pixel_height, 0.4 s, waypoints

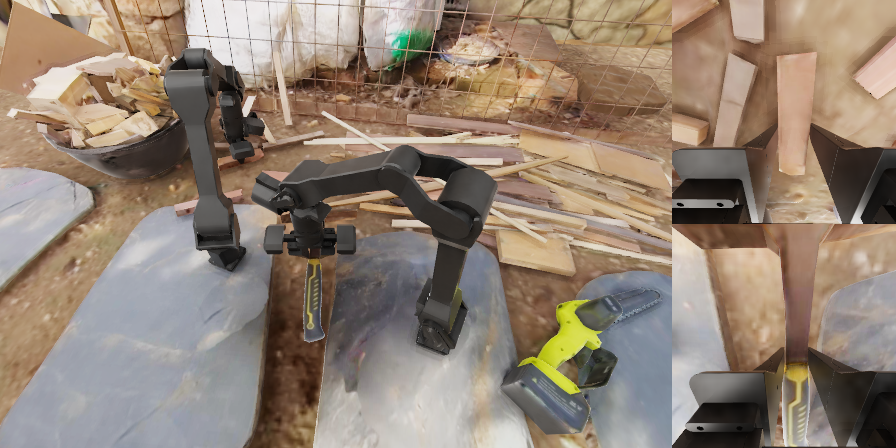R -42 611 370, 4 100 8, 100 -4 -1, 21. L -289 660 754, -7 100 -7, 41 -3 -91, 29. Camera 690, 1 80 60, 100 -2 0

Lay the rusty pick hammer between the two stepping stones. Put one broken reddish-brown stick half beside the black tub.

R313265034500511500479 L241160017500500500515
